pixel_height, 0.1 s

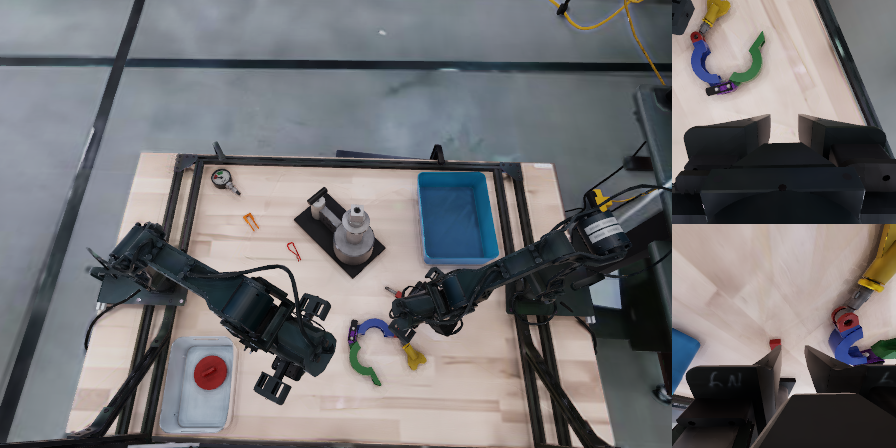R 174 985 243, -29 94 20, -62 -2 -78, 25. L -42 787 93, 32 93 -17, -43 -2 -90, 22. Camera 1031, 1 91 42, 100 -1 0

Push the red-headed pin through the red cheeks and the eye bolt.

R405302045503497504499 L310359243500500500501
